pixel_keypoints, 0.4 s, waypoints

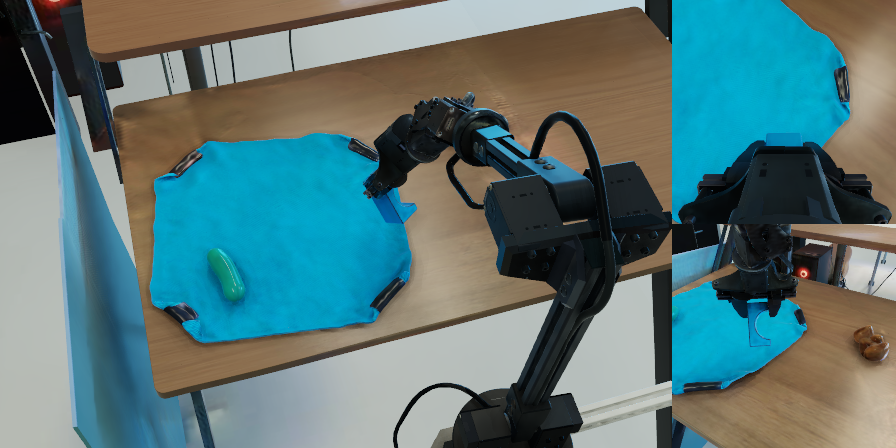R 55 -52 853, -35 29 89, 64 -62 45, 29. Camera 733, 0 -61 -79

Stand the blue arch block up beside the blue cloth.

R675399527593419526604404509
